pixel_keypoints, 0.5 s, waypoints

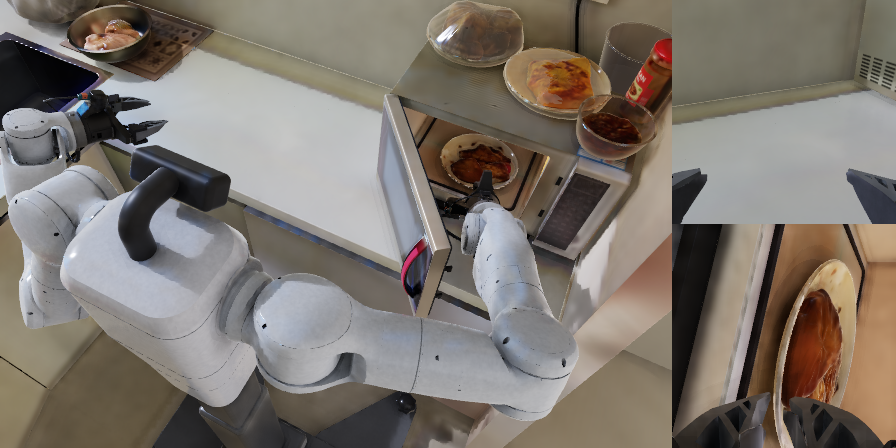R 327 -72 1124, 16 -38 91, 7 -92 -39, 14. L -415 -250 1121, 73 -33 59, 64 63 -44, 79. Camera 951, 0 -59 -81

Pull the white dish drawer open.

R681588392677559400686545400 L265353500330354499307318501
